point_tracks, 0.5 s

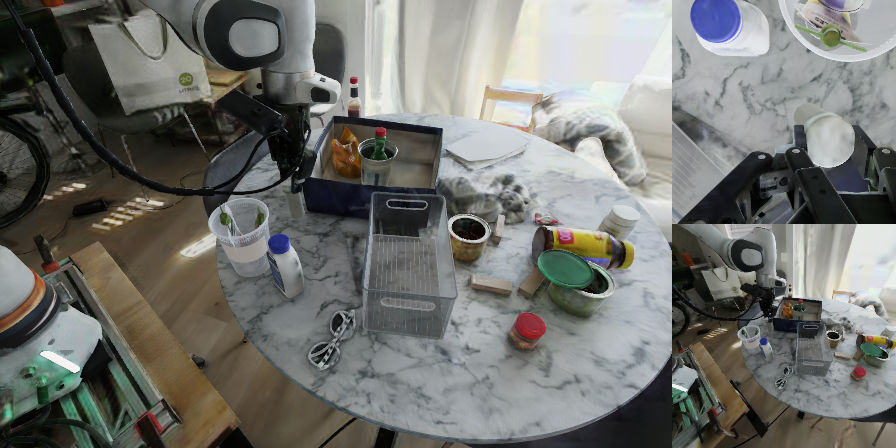R -89 -81 675, -6 80 59, -63 -49 61, 37. Camera 571, -5 -72 -69
0: (289.5, 124.5, 0.603)
1: (299.1, 189.5, 0.657)
2: (283.5, 177.5, 0.692)

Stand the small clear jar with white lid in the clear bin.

0: (325.0, 117.8, 0.535)
1: (322.6, 185.6, 0.603)
2: (316.8, 180.2, 0.615)
